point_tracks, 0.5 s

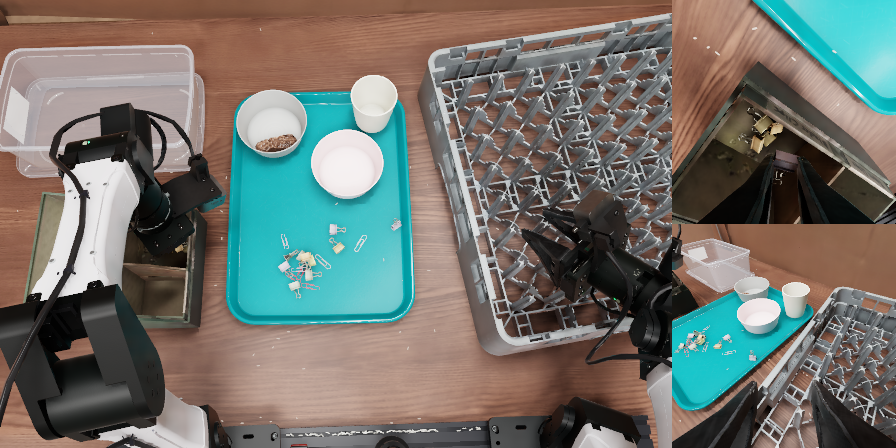R 266 3 733, -62 -52 59, 74 -64 21, 39. L -245 19 839, 1 36 93, 64 72 -28, 18. Camera 906, -1 -30 -95
0: (625.2, 279.3, 0.662)
1: (525.2, 240.9, 0.727)
2: (555.1, 211.9, 0.739)
10: (144.9, 205.4, 0.726)
11: (178.7, 245.9, 0.833)
12: (164.5, 227.3, 0.844)

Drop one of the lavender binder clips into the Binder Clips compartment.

0: (625.2, 279.3, 0.662)
1: (524.9, 241.2, 0.727)
2: (555.2, 211.7, 0.739)
10: (129.7, 208.8, 0.727)
11: (164.2, 245.4, 0.836)
12: (152.8, 227.6, 0.845)
